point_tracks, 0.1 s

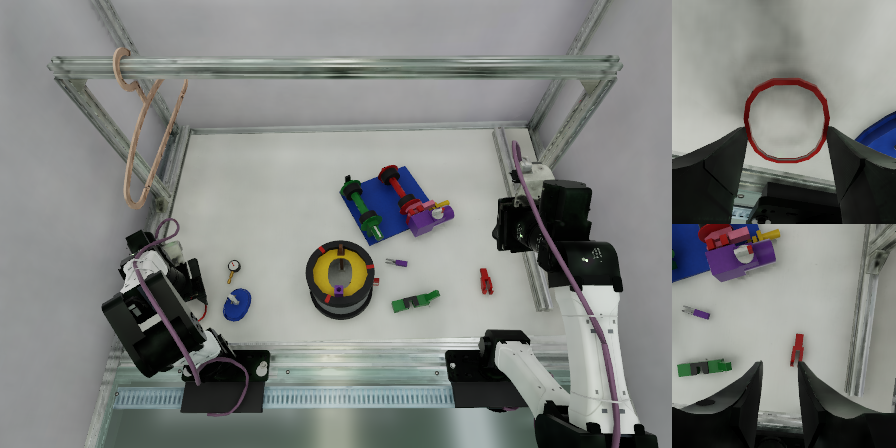R 341 10 789, -5 -30 95, 99 -11 2, 30. L -369 202 986, -1 37 93, 93 -35 15, 64. Camera 969, -4 -51 -86
0: (535.1, 250.9, 0.675)
1: (491.2, 230.5, 0.789)
2: (515.4, 227.8, 0.789)
10: (173.1, 293.8, 0.875)
11: (207.2, 297.1, 0.993)
12: (174.6, 309.6, 0.980)

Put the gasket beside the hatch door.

0: (535.2, 250.9, 0.675)
1: (491.2, 230.5, 0.789)
2: (515.4, 227.8, 0.789)
10: (169.5, 287.0, 0.836)
11: (203.9, 293.3, 0.951)
12: (174.7, 302.4, 0.943)
